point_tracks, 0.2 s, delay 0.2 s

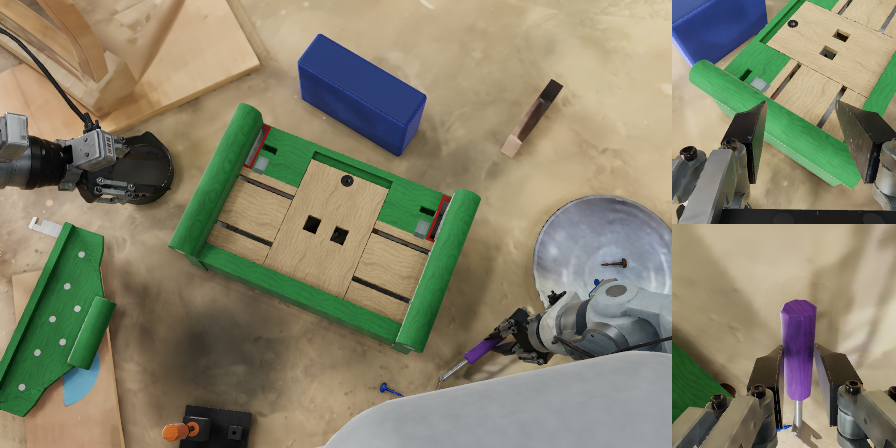R 265 201 1169, -40 26 88, 59 81 3, 21. L -250 -72 988, 75 3 66, 20 94 -26, 45. Camera 1221, 0 -27 -96
0: (538.8, 334.5, 1.064)
1: (485.3, 333.4, 1.169)
2: (499.3, 352.6, 1.170)
10: (77.6, 166.8, 0.909)
11: (164.1, 194.8, 0.980)
12: (158.1, 152.6, 0.997)

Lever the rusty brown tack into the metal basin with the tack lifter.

0: (536.4, 335.1, 1.083)
1: (486.7, 337.2, 1.188)
2: (496.0, 350.1, 1.189)
10: (77.6, 166.7, 0.909)
11: (164.1, 194.9, 0.980)
12: (158.1, 152.4, 0.997)
